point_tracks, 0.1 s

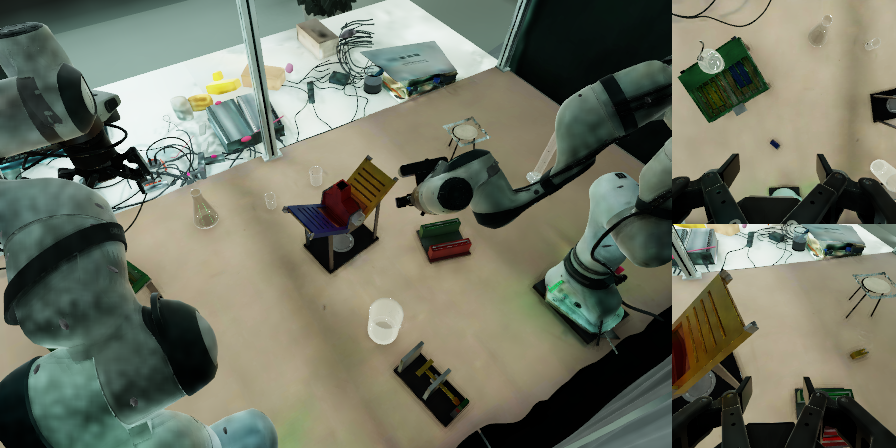R 225 -73 1206, -6 -6 100, 98 -21 5, 61. L -441 -51 860, 3 64 77, 89 -37 27, 88. Camera 1154, 0 -60 -80
0: (425.6, 198.6, 1.086)
1: (400.4, 201.6, 1.204)
2: (427.9, 195.7, 1.208)
10: (92.9, 154.4, 0.768)
11: (147.6, 190.1, 0.875)
12: (93.3, 208.8, 0.846)

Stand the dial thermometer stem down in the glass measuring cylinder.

0: (417.3, 201.3, 1.069)
1: (390.4, 206.8, 1.184)
2: (417.3, 198.3, 1.193)
